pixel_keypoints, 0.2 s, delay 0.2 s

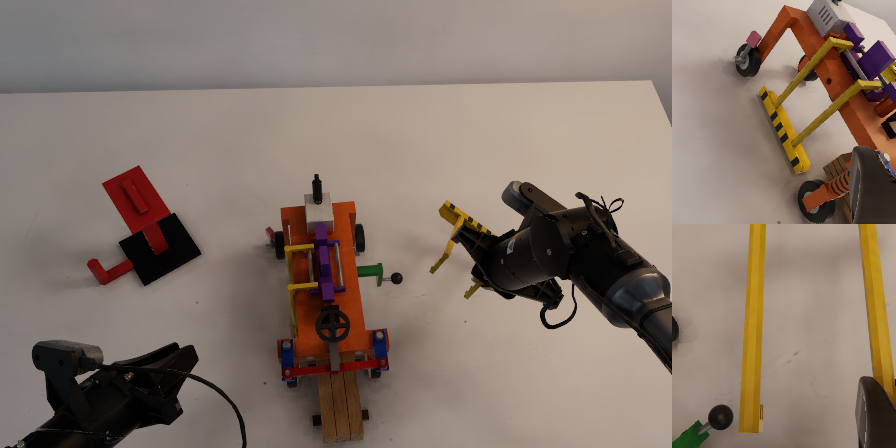R 192 67 786, -14 25 96, 81 59 -3, 8. L -170 143 657, 55 -42 72, 79 -1 -61, 18. Camera 813, 0 -54 -84

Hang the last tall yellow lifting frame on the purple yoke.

R697535471632562465641581465 L251808500
